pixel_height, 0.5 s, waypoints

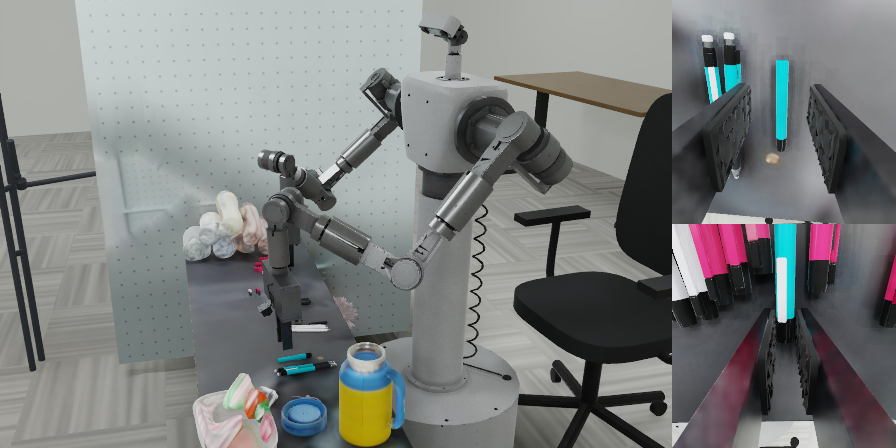R -145 854 1999, 0 100 0, -22 0 97, 10. L -118 807 1428, 4 100 1, -34 1 94, 31. Camera 866, 0 34 94, 100 0 0

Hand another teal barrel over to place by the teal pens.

R289261013500500500499 L285341056501500500501
